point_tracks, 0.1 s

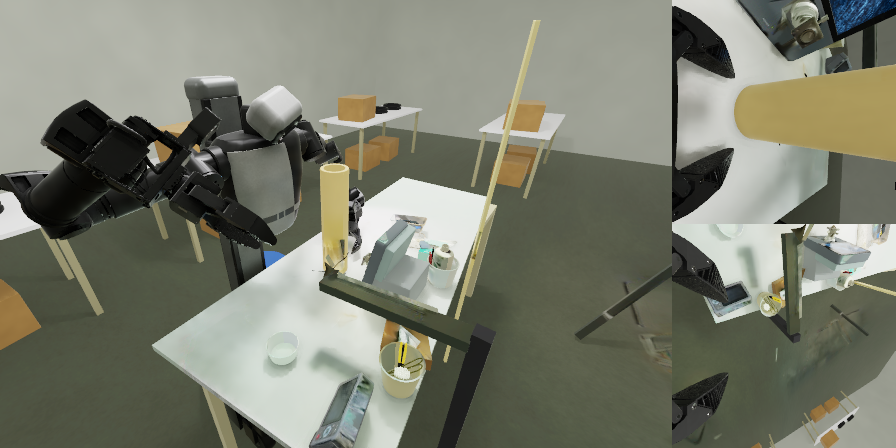R -110 40 511, 76 56 33, 48 -13 -87, 92. L 21 131 1365, -32 79 -53, -93 -16 32, 92. Camera 807, -1 -87 -48
0: (206.0, 206.2, 0.471)
1: (261.5, 249.5, 0.560)
2: (281.0, 245.4, 0.462)
10: (348.6, 231.8, 1.429)
11: (329.1, 250.8, 1.383)
12: (352.6, 255.7, 1.348)

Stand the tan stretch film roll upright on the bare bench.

0: (251.1, 175.3, 0.502)
1: (290.5, 220.9, 0.599)
2: (324.0, 209.1, 0.513)
